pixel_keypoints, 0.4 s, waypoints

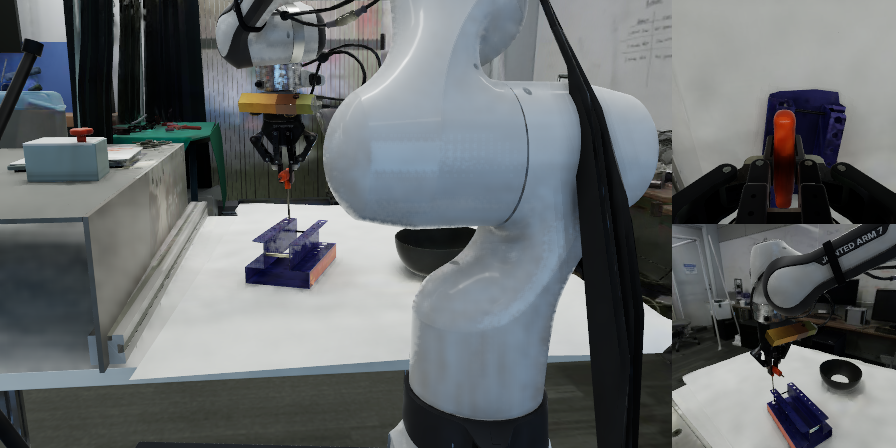R -99 -95 1149, 4 95 32, 99 0 -12, 18. Camera 358, 0 -97 -25

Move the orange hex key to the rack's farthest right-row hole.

R448286491447379488456380488
